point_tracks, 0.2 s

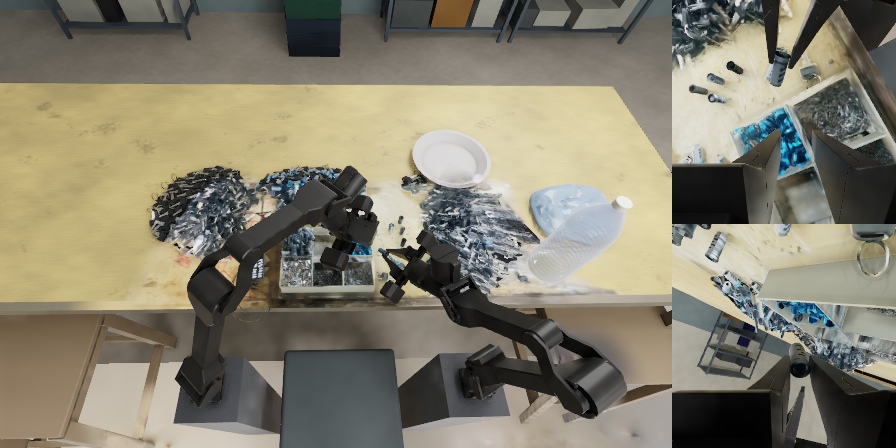R 132 77 902, -62 -36 70, -58 81 -10, 12. L 56 48 885, 43 44 79, -41 87 -27, 22. Camera 908, 2 -53 -85
0: (425.3, 275.9, 0.818)
1: (391.3, 249.0, 0.903)
2: (384.3, 259.2, 0.900)
10: (337.7, 221.8, 0.791)
11: (354.9, 250.7, 0.880)
12: (361.5, 235.7, 0.891)

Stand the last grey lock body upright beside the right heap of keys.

0: (424.9, 269.5, 0.818)
1: (391.1, 246.9, 0.909)
2: (385.6, 255.7, 0.906)
10: (314.1, 223.8, 0.777)
11: (333.3, 250.7, 0.871)
12: (334.2, 234.5, 0.887)
